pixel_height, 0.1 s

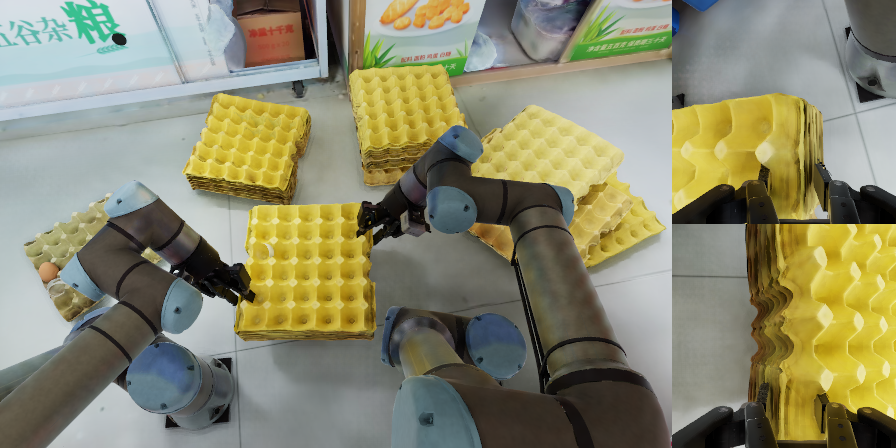R 62 799 425, -50 85 -13, -86 -50 3, 40. L -214 811 283, 48 84 -27, -87 50 1, 40. Camera 962, -1 87 50, 100 1 0

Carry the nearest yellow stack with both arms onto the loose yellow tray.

R364216211500501500460 L232277200500501500461
